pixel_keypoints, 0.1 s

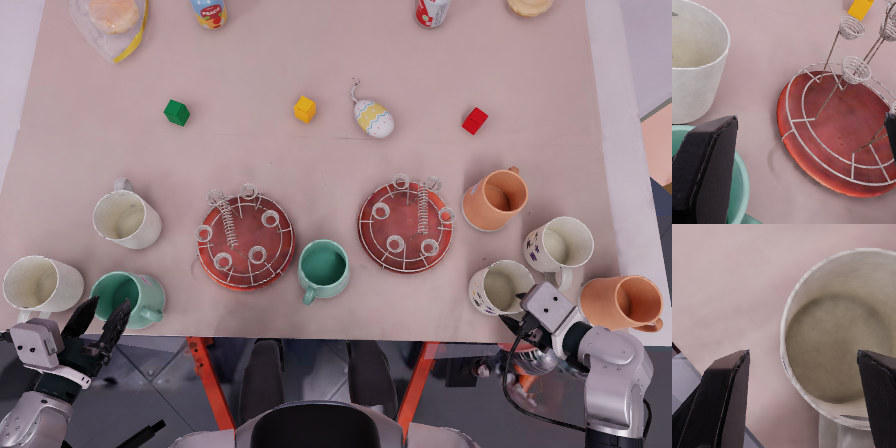R 282 134 718, -44 -21 87, 68 -72 16, 40. L -321 115 639, 23 -77 59, 94 3 -34, 54. Camera 853, 2 -26 -97

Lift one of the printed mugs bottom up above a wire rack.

R724670540650640535672604534 L224745500296624499254617501
